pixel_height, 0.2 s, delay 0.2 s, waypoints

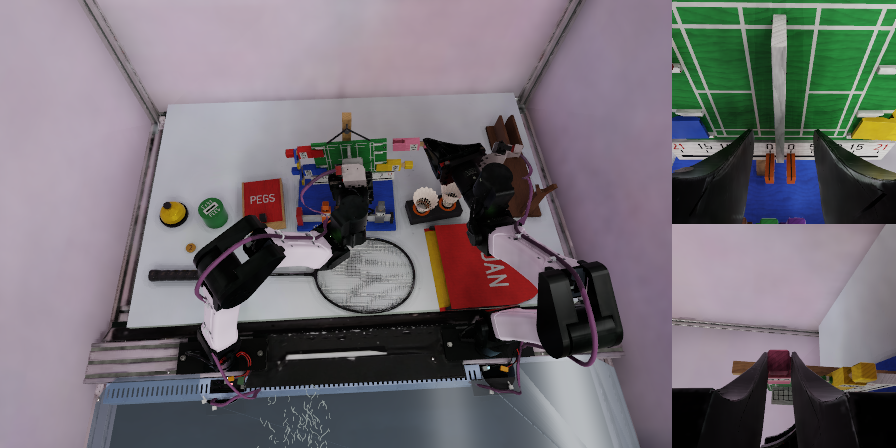R 200 723 583, -32 -1 95, 9 100 4, 16. L 26 803 564, 1 0 100, 100 -10 -1, 44. Camera 978, -1 88 47, 100 2 0

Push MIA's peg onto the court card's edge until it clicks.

R428146250499499500484 L352173174500501500456
